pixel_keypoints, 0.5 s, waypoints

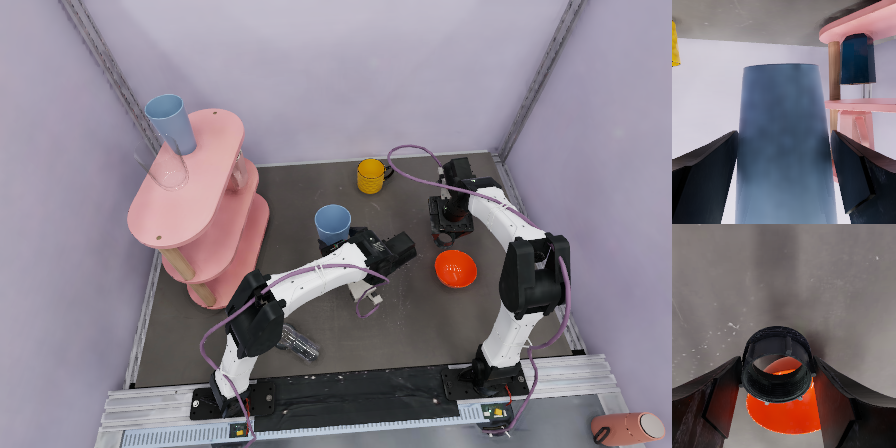R 307 26 1020, 1 27 96, 100 -5 0, 56. L 1 38 908, -36 -14 92, -88 39 -28, 73. Camera 972, -2 -54 -84

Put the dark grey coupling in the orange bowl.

R644533423616548429628543435 L568573538546554553565550528
